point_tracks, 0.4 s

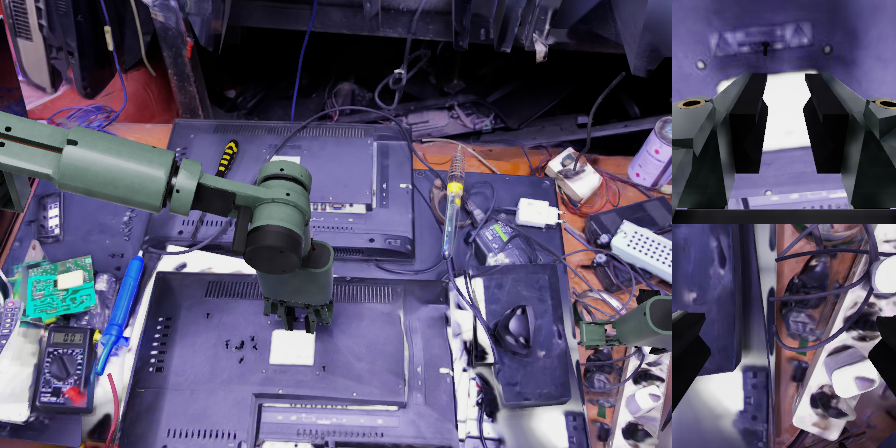R 403 172 904, 1 34 94, 100 7 -3, 75. L -52 143 932, 0 56 83, 99 13 -9, 19. Camera 967, 0 -56 -83
0: (660.4, 328.9, 0.791)
1: (586.5, 342.5, 0.905)
2: (654.6, 347.6, 0.902)
10: (295.8, 281.9, 0.833)
11: (313.5, 323.6, 0.930)
12: (287.4, 319.8, 0.934)

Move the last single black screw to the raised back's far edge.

0: (663.1, 328.0, 0.791)
1: (588.8, 341.6, 0.905)
2: (656.8, 346.8, 0.902)
10: (317.9, 320.4, 0.807)
11: (334.4, 356.0, 0.908)
12: (306.0, 357.9, 0.906)
